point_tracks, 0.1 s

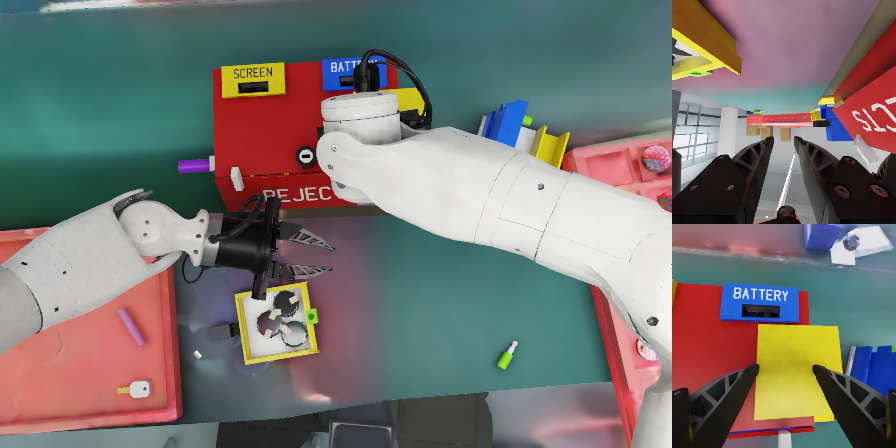R 59 -141 759, 12 -28 95, 99 -6 -14, 65. L -16 51 768, 95 15 29, 13 -99 8, 26. Camera 868, -5 -9 -99
0: (371.7, 137.4, 0.644)
1: (347.6, 130.4, 0.765)
2: (405.6, 125.3, 0.753)
10: (244.4, 247.1, 0.733)
11: (327.1, 243.0, 0.769)
12: (322.9, 273.6, 0.766)

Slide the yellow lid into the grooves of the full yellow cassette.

0: (370.4, 135.7, 0.635)
1: (345.9, 128.9, 0.756)
2: (405.0, 123.7, 0.743)
10: (244.4, 247.2, 0.733)
11: (327.1, 242.6, 0.769)
12: (322.9, 273.9, 0.766)
